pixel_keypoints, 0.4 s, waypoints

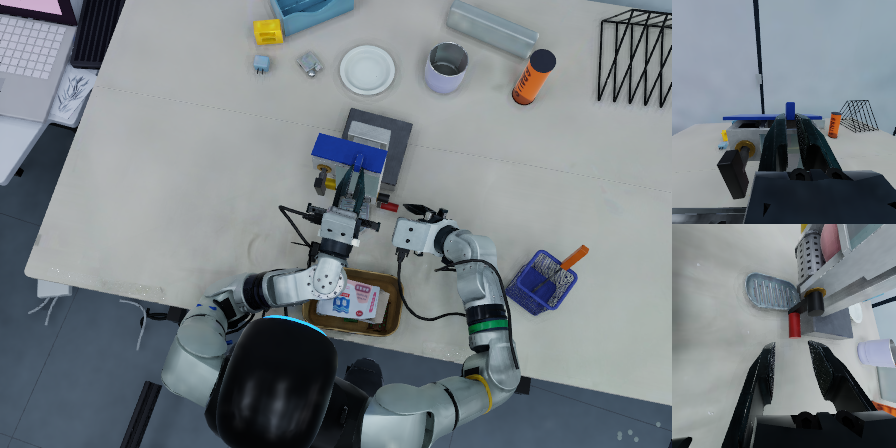R 124 -13 1124, -54 -35 76, 23 -94 -26, 35. L 30 -77 955, 26 -96 5, 96 26 -9, 9. Camera 1130, 0 -28 -96

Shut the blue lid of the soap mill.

R614526500565513501573466500 L499540506527430510512424509
